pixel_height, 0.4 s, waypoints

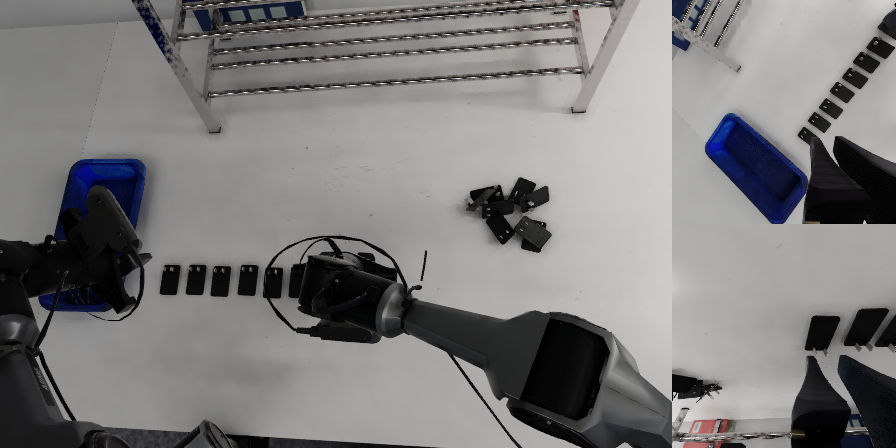R -86 783 260, 2 92 40, -100 -1 9, 29. L -363 649 252, 21 88 43, 54 26 -80, 19. Camera 823, -13 91 39, 99 14 0

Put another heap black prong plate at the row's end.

R396231093496515508501 L137253174500500500501
